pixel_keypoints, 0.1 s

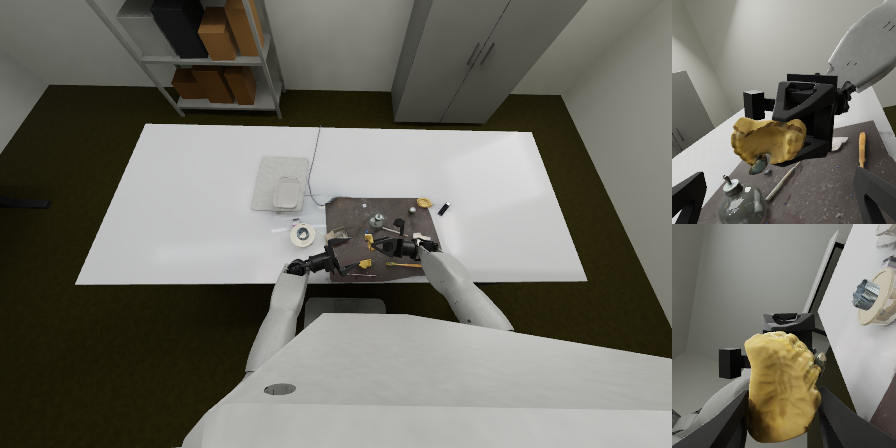R 134 75 760, -99 -12 -10, -11 3 99, 42. L 60 96 748, 95 -31 -2, 31 95 1, 89. Base. Head 0 69. Camera 894, 0 -35 -94

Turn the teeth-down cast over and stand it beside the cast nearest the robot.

R569536499537531525536530470 L485556501522564501511517501 B500500500
